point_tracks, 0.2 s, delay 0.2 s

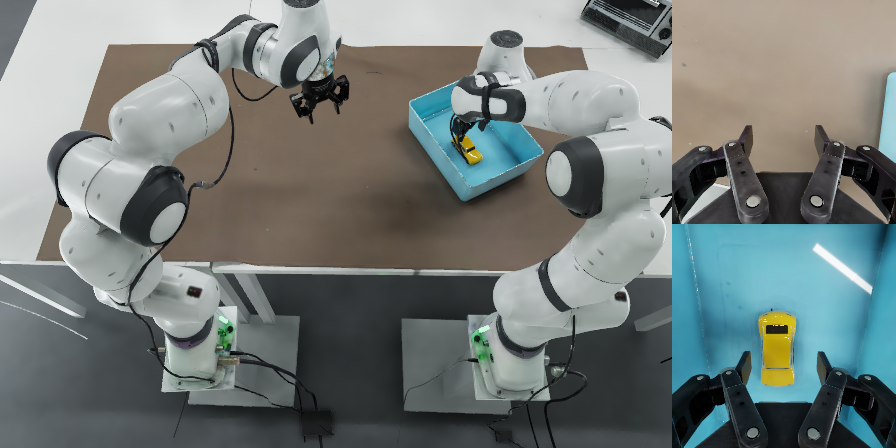R 381 -257 1323, 3 43 90, 88 -44 18, 68. L -29 -270 1160, 10 42 90, 93 -37 7, 65. Camera 1152, -1 -44 -90
0: (481.3, 105.4, 1.215)
1: (457.5, 139.6, 1.315)
2: (483.3, 127.1, 1.331)
10: (317.6, 81.7, 1.051)
11: (340.0, 109.1, 1.162)
12: (308.3, 121.2, 1.157)

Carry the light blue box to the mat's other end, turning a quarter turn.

0: (503.4, 81.8, 1.162)
1: (475.2, 119.5, 1.260)
2: (501.7, 108.2, 1.279)
10: (347.3, 98.4, 1.071)
11: (365.8, 121.5, 1.185)
12: (336.2, 135.9, 1.177)
